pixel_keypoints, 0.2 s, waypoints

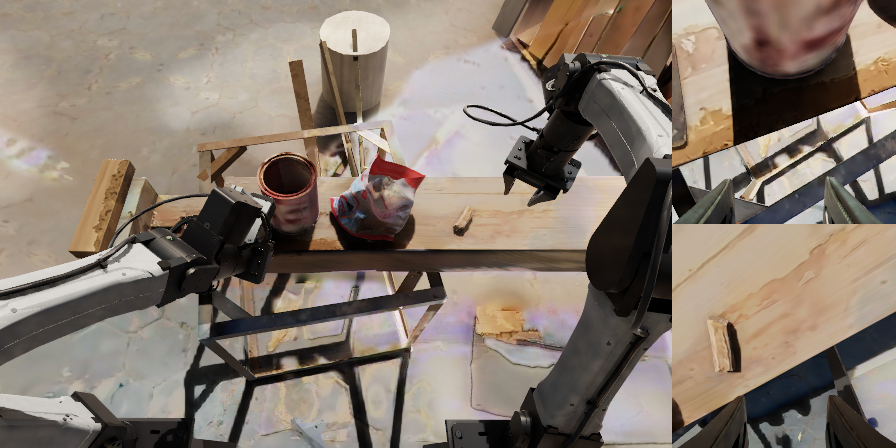R 323 -54 703, -3 51 86, 83 50 -27, 41. L -138 46 702, 19 -2 98, 94 28 -17, 44. Camera 703, -1 -50 -87

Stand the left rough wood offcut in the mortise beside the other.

R752382433695439449734465445 L417558499465544495429527497
